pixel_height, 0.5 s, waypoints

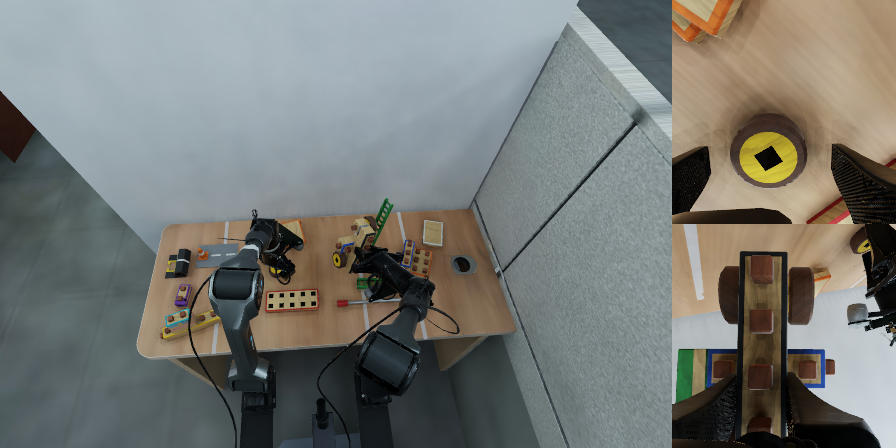R 79 855 486, -54 41 74, -84 -35 -41, 31. L -184 1001 505, 0 100 -2, 78 -1 -62, 87. Camera 1026, 0 83 56, 100 0 0

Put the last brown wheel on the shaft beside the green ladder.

R363251170500500500469 L276269022500500500502
